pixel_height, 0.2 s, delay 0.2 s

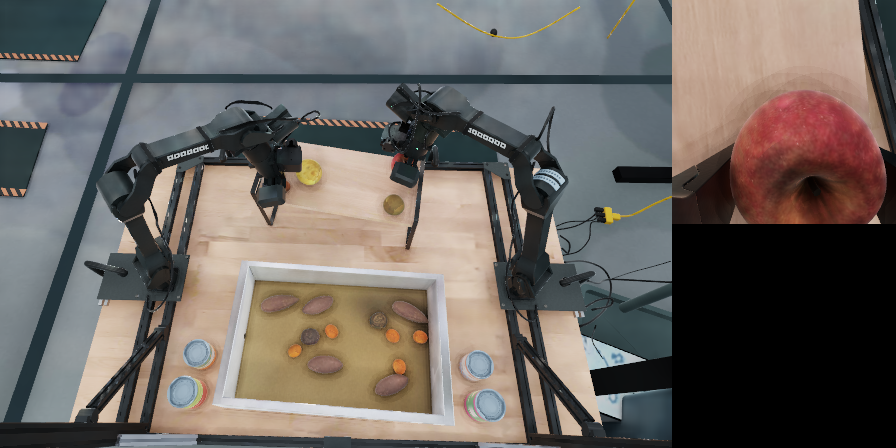R 176 845 586, -16 98 6, 35 0 94, 56. L -132 854 535, 26 96 1, -5 0 100, 27. Camera 1013, 0 89 45, 100 0 0

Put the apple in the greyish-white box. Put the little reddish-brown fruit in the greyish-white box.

R400170216501495502493 L280192180497504505493
